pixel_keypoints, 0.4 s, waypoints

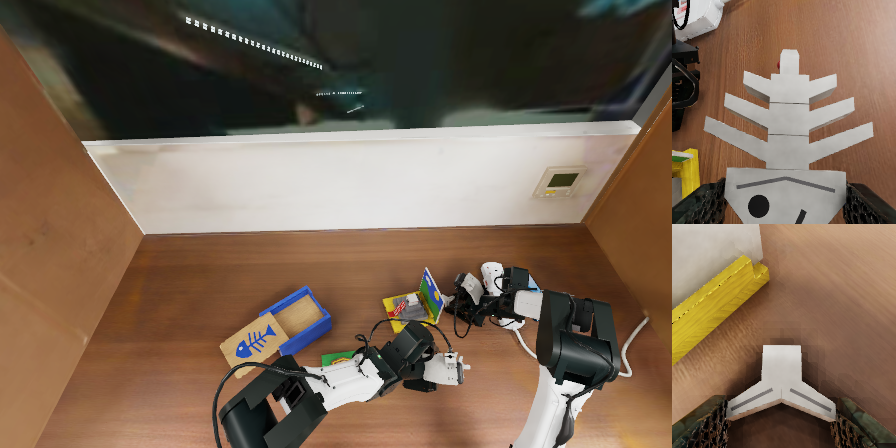R 352 236 960, -60 13 79, 59 -59 54, 47. L 239 333 764, 73 27 63, -7 94 -33, 51. Camera 882, -3 -69 -72

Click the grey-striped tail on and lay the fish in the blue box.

R664617477619621484626601477 L565700512596725512596684507
